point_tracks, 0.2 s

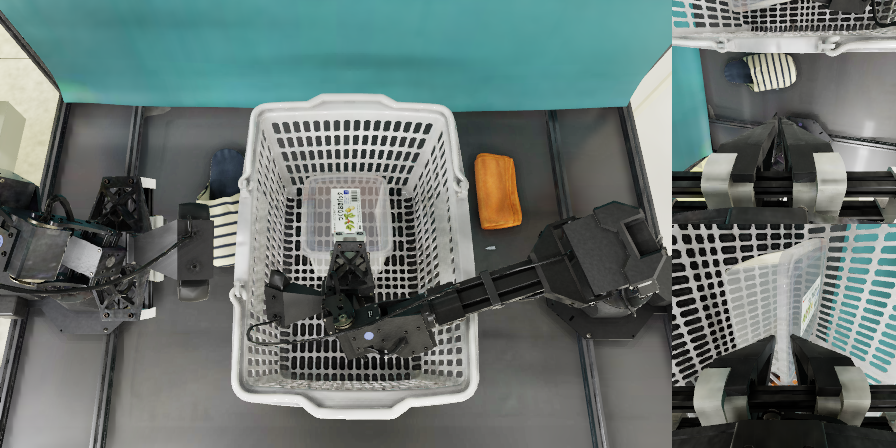R 23 54 830, 1 -42 91, -1 -91 -42, 11. L -209 28 628, 18 3 98, 0 100 -3, 0. Camera 953, 0 -35 -94
0: (351.2, 297.8, 0.721)
1: (350.1, 265.7, 0.837)
2: (350.1, 248.6, 0.824)
10: (103.9, 249.1, 0.510)
11: (165.0, 255.4, 0.628)
12: (165.1, 239.1, 0.628)

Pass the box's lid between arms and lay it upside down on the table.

0: (351.4, 293.4, 0.710)
1: (349.9, 259.4, 0.823)
2: (350.0, 248.2, 0.815)
10: (110.8, 253.0, 0.513)
11: (169.1, 257.2, 0.631)
12: (169.1, 241.0, 0.632)
